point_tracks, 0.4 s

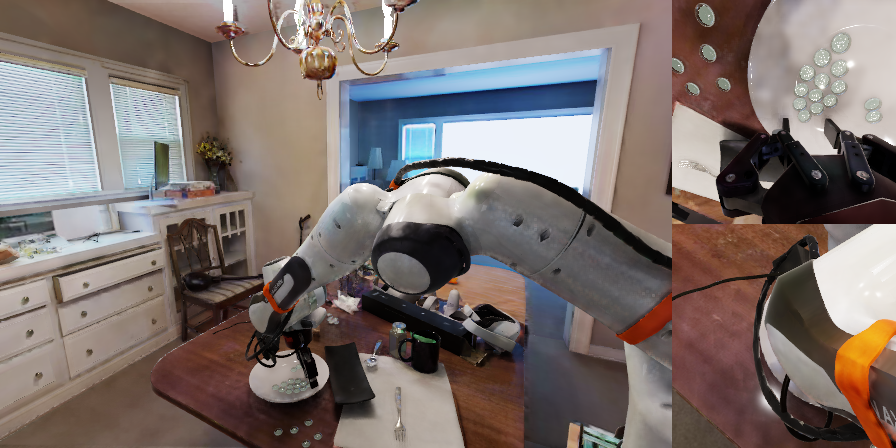R -68 419 883, 24 95 20, -36 -10 93, 50. Camera 621, 0 -98 -20
0: (299.4, 339.5, 0.858)
1: (314.9, 385.6, 0.850)
2: (307.4, 371.6, 0.915)

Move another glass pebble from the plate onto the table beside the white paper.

0: (299.1, 342.0, 0.858)
1: (313.5, 388.3, 0.851)
2: (306.1, 373.8, 0.915)
